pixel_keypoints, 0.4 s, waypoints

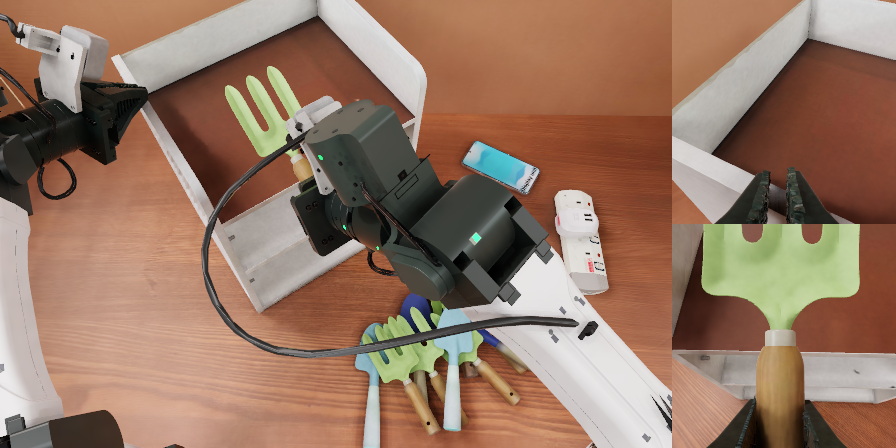R -21 -39 558, -42 -23 88, 82 -50 26, 21. L -242 -153 606, 51 -50 70, 84 46 -28, 7. Camera 861, -3 -48 -87

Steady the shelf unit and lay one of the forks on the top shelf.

R448438593408418581423407570 L211367510308320511295309509
